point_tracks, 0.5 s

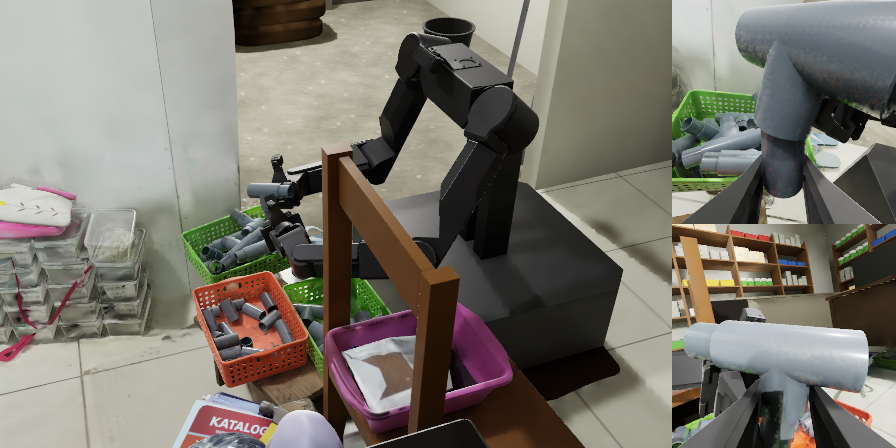R -168 -58 1889, -26 22 -94, -96 4 27, 36. L -154 -6 1888, -32 -30 90, 88 -44 17, 29. Camera 1279, 0 -83 -56
0: (284.8, 192.5, 2.002)
1: (280.1, 200.6, 1.881)
2: (259.3, 201.7, 1.896)
10: (287.9, 236.8, 1.781)
11: (283.9, 217.5, 1.892)
12: (266.7, 225.9, 1.884)

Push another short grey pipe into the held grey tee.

0: (284.8, 192.8, 2.003)
1: (272.3, 201.4, 1.888)
2: (264.8, 201.8, 1.894)
10: (279.5, 231.9, 1.778)
11: (272.2, 215.5, 1.888)
12: (264.6, 217.4, 1.883)
